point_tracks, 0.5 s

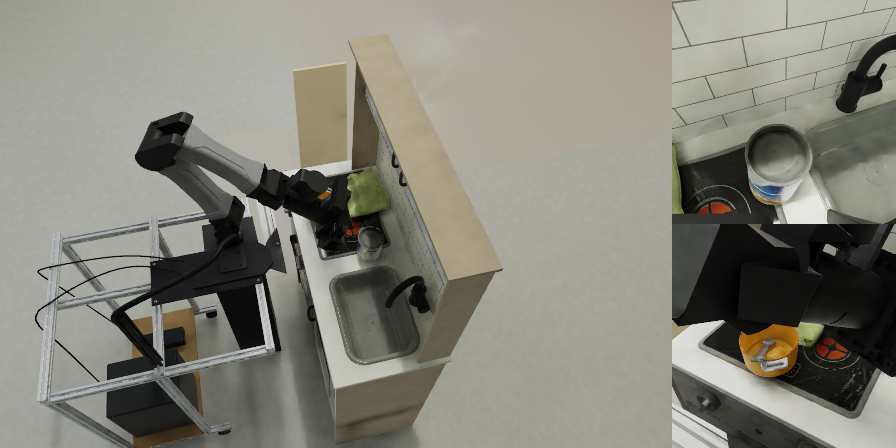R 26 32 1260, 83 40 39, -12 81 -57, 74. Camera 1135, 0 -57 -82
0: (305.6, 217.5, 1.213)
1: (348.3, 221.6, 1.287)
2: (344.1, 252.5, 1.233)

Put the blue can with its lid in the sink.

0: (318.5, 221.8, 1.230)
1: (359.9, 225.8, 1.304)
2: (356.2, 256.4, 1.250)
